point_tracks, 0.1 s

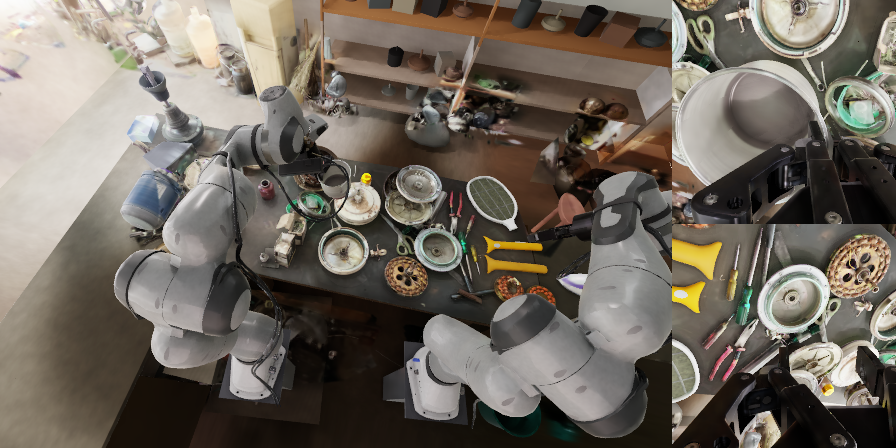R 596 39 926, -44 24 87, -88 10 -47, 55. L -53 -154 1012, 27 44 86, -96 6 27, 6. Camera 1180, 2 -50 -87
0: (582.3, 228.1, 0.822)
1: (544.0, 235.8, 0.944)
2: (529.6, 238.8, 0.909)
10: (306.6, 153.1, 0.909)
11: (315.7, 176.9, 1.016)
12: (323.4, 176.0, 1.009)

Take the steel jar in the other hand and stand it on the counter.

0: (592.7, 237.9, 0.823)
1: (552.8, 244.3, 0.944)
2: (538.1, 244.1, 0.911)
10: (294.9, 154.0, 0.904)
11: (305.8, 177.7, 1.010)
12: (311.7, 177.1, 1.005)
